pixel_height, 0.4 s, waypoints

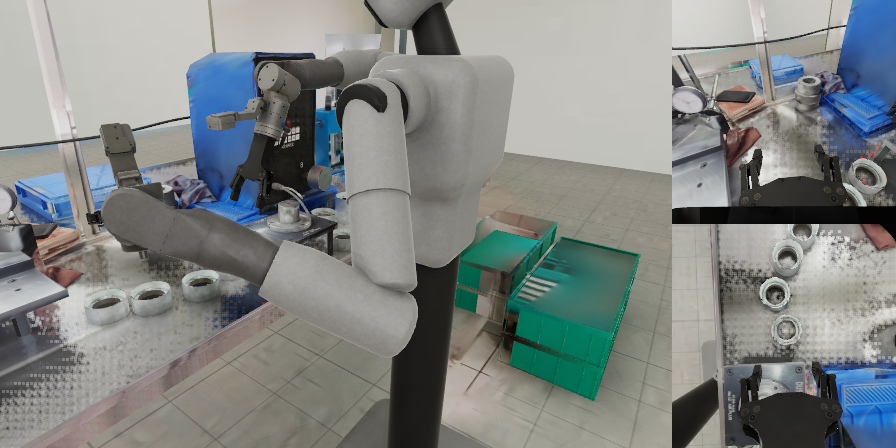R -188 297 880, -28 89 -35, -79 -1 61, 71. L -368 263 712, -50 27 82, 85 0 52, 72. Camera 450, 0 37 93, 100 0 0

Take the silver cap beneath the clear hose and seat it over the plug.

R316188154515495490501
